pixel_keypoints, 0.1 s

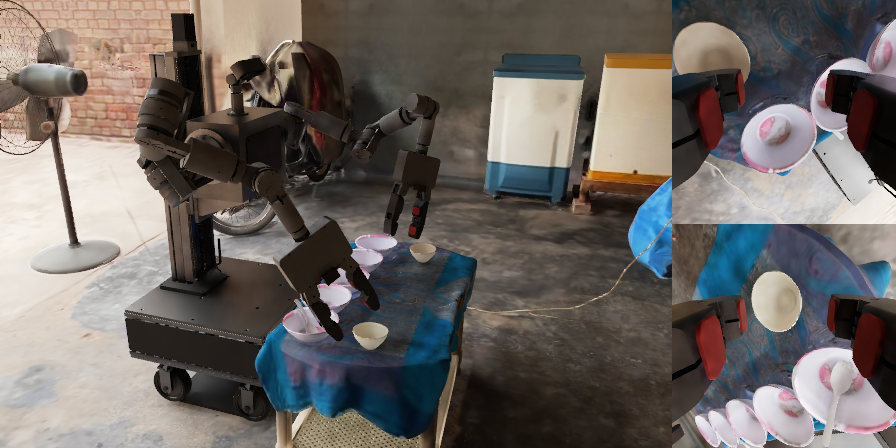R 48 250 1569, 45 77 46, -77 59 -23, 106. L 237 31 2117, -22 97 10, -79 -12 -60, 106. Camera 878, 0 -94 -34

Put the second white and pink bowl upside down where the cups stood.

R497594500535620500499665500 L566475484542520497573528482
